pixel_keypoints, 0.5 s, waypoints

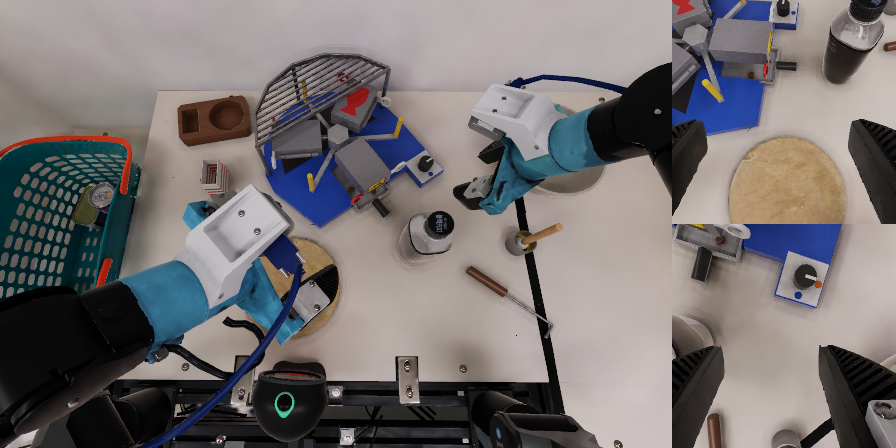R 216 -77 481, -22 4 97, 61 -78 17, 61. L -48 23 385, 51 -24 82, 65 73 -19, 93. Camera 588, 0 -30 -95

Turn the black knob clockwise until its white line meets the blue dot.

R669364668609429626620377624 L474562614557576576508475582
